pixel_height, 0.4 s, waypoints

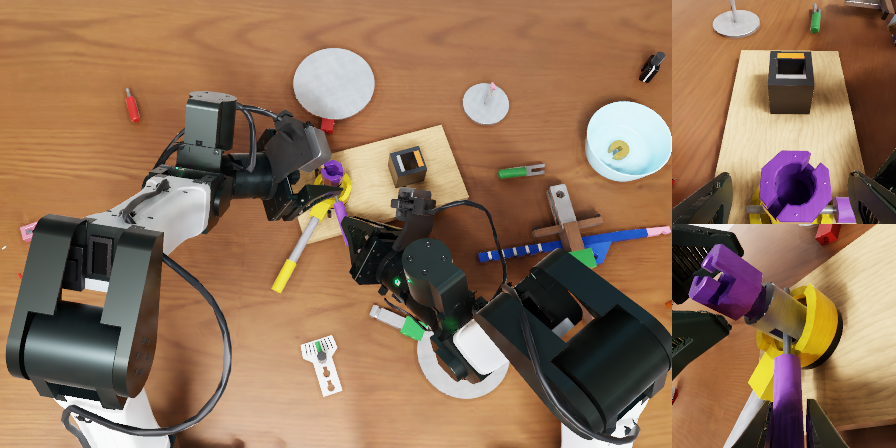R 20 851 297, -59 38 71, 69 70 20, 14. L -13 811 357, 84 48 24, 28 -1 -96, 54. Camera 898, 0 94 33, 100 0 0

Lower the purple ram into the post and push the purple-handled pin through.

R352226046500501500524 L327174087500500500501
